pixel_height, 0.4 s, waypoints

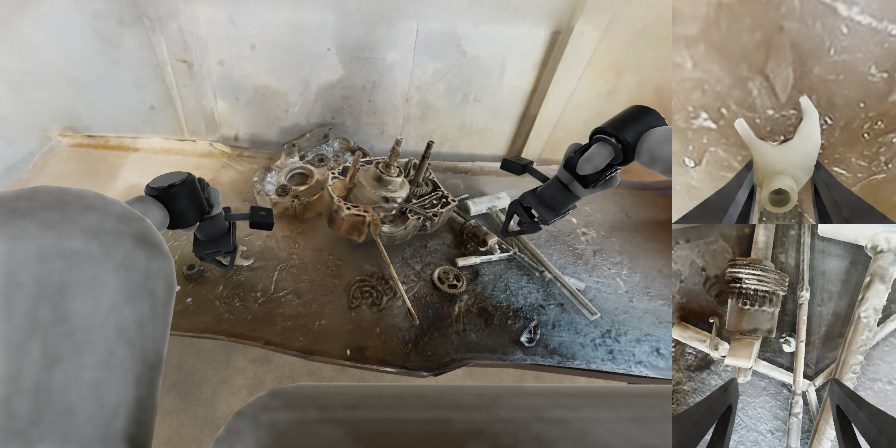R 357 478 456, -28 95 15, 82 16 54, 57. L -214 517 408, 6 100 2, 23 0 -97, 33. Base. Camera 550, 0 72 70, 100 0 0

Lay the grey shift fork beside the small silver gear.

R515228071500500500502 L229262022499500499467 B500500500
